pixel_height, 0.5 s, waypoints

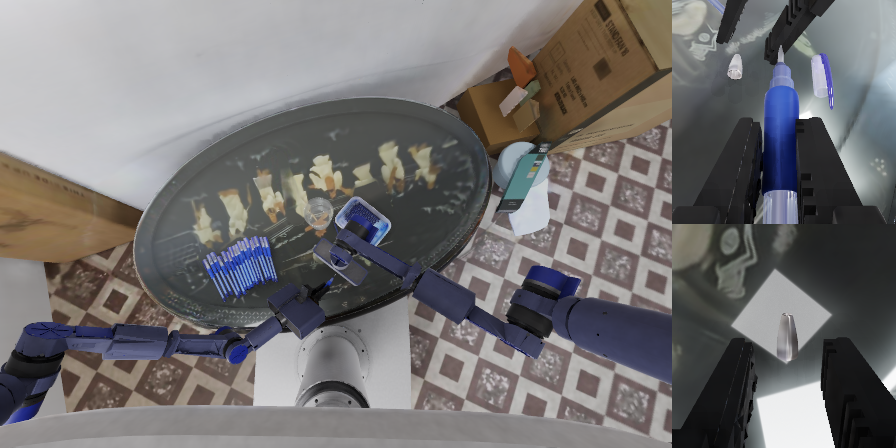R 15 897 74, 1 100 0, 79 -1 -61, 19. L -32 877 8, 72 45 54, 70 -49 -52, 10. Base. Head 0 76. Camera 932, 0 97 22, 100 0 0

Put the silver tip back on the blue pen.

R340266013500499500502 L324288055500500500490 B500500500
